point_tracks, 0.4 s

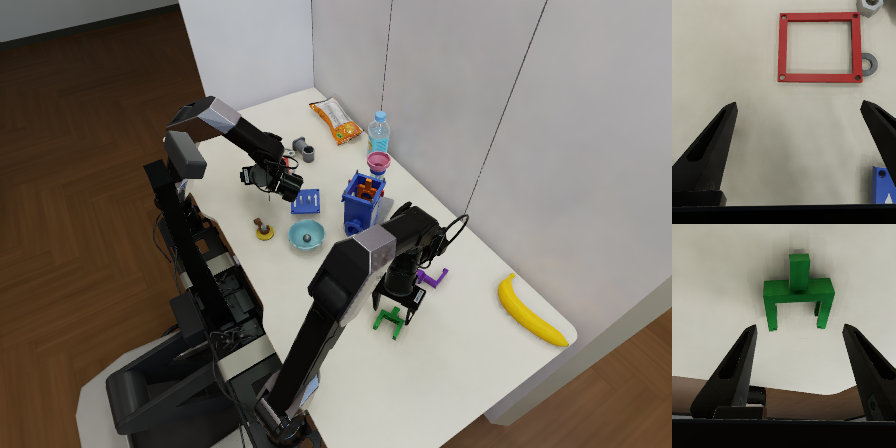R 121 192 851, -7 78 62, 86 36 -36, 69. L -202 -143 1122, -13 -13 98, 98 -14 11, 96. Camera 831, 0 -64 -77
0: (401.2, 273.4, 0.777)
1: (373.4, 303.7, 0.867)
2: (411.1, 321.8, 0.835)
10: (263.1, 174.4, 1.004)
11: (285.6, 171.4, 1.128)
12: (244.6, 176.6, 1.115)

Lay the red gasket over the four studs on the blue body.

0: (401.1, 273.5, 0.777)
1: (373.1, 303.6, 0.867)
2: (411.2, 322.0, 0.835)
10: (268.5, 174.2, 1.034)
11: (290.9, 167.2, 1.155)
12: (250.5, 171.2, 1.145)
